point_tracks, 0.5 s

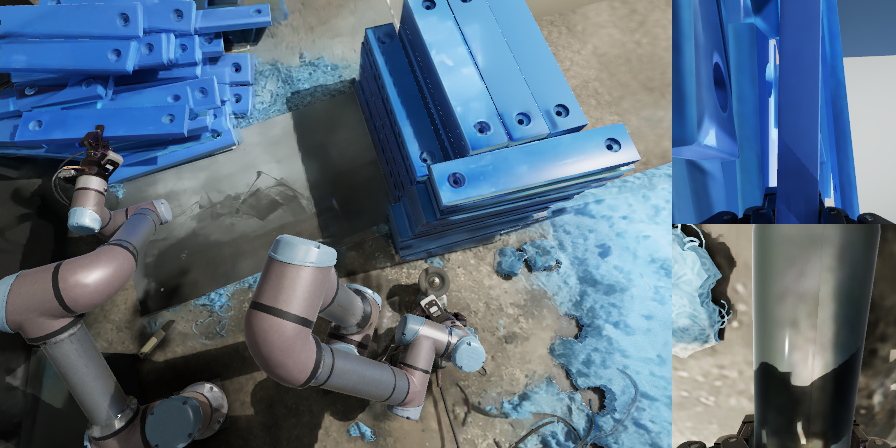R 289 267 1208, -2 -10 100, -100 5 -2, 66. L -700 -276 1210, -7 -91 41, 1 -41 -91, 27. Camera 1265, 0 -29 -96
0: (444.1, 327.0, 1.088)
1: (446.7, 312.2, 1.208)
2: (418.3, 313.8, 1.207)
10: (95.8, 165.9, 1.160)
11: (98.7, 127.0, 1.189)
12: (106.7, 136.7, 1.231)

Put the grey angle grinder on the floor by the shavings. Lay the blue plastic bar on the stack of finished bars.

0: (443.9, 327.2, 1.092)
1: (439.9, 312.8, 1.212)
2: (425.1, 313.5, 1.211)
10: (96.2, 166.3, 1.163)
11: (101.4, 130.2, 1.202)
12: (104.8, 134.3, 1.221)
